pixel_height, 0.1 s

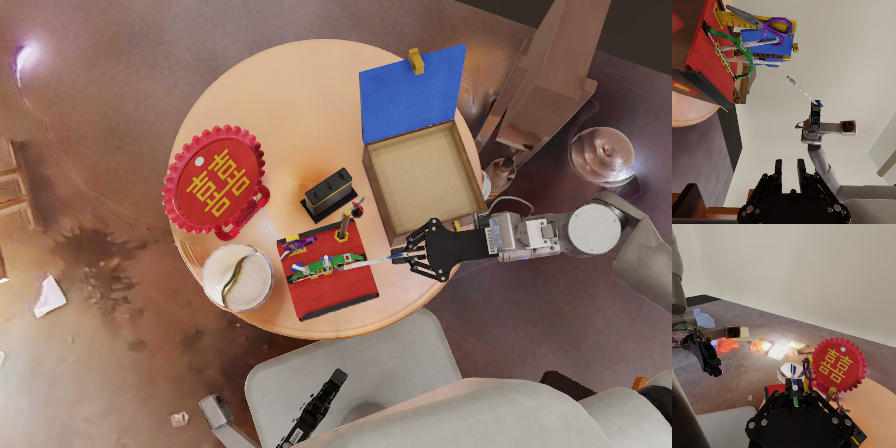R 88 844 157, -98 19 -11, -12 -6 99, 5. L 5 921 -10, 58 -1 82, -8 -100 5, 20. Camera 1176, 0 97 24, 100 0 0

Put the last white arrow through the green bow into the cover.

R397254334501497490495 L342388255498498501501
